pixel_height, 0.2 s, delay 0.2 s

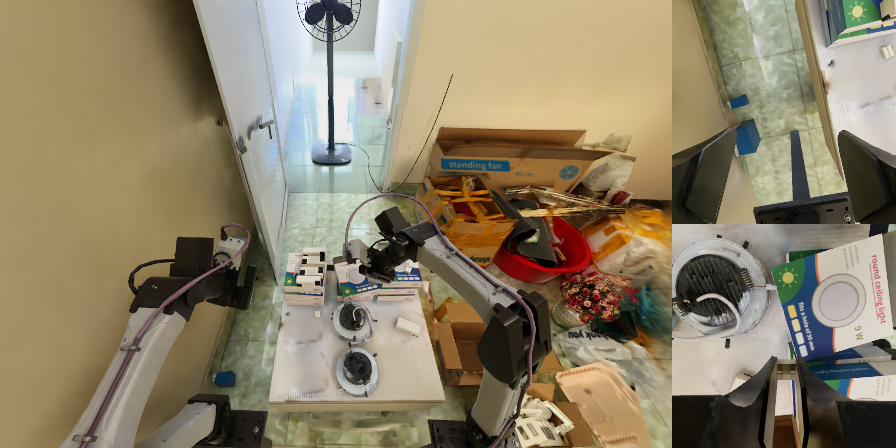R 100 665 418, -54 83 10, 3 -9 99, 15. L -259 612 346, 15 78 61, 97 2 -26, 85. Camera 837, 0 72 69, 100 0 0

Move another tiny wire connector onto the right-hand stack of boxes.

R393256178498496496485 L236294231503504498501
